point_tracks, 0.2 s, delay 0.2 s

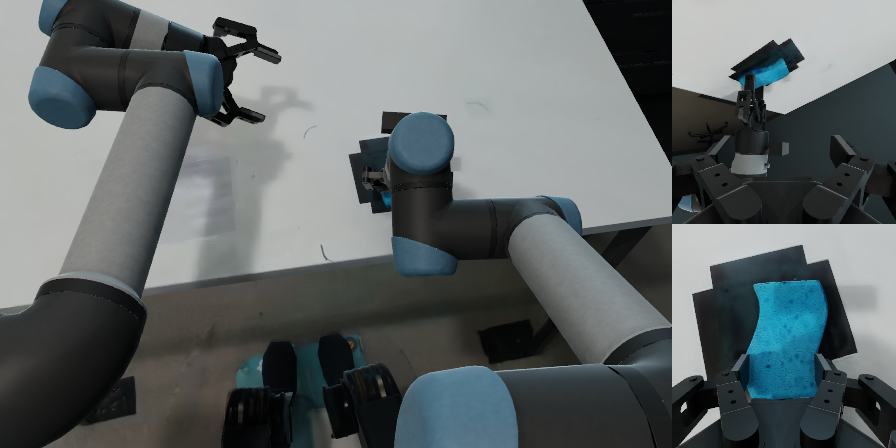R 110 -59 1010, 3 13 99, 100 6 -4, 55. L -99 -197 895, 89 28 37, 24 -96 15, 85. Camera 856, 0 -52 -86
0: (409.8, 172.5, 0.891)
1: (380.2, 186.8, 1.011)
2: (426.3, 189.6, 1.008)
10: (187.0, 57.1, 0.851)
11: (276.8, 55.2, 0.902)
12: (258.4, 122.0, 0.887)

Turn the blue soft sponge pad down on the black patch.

0: (409.6, 172.6, 0.892)
1: (390.2, 187.4, 1.012)
2: (416.0, 188.9, 1.010)
10: (187.1, 57.0, 0.850)
11: (276.9, 55.3, 0.902)
12: (258.4, 122.0, 0.887)
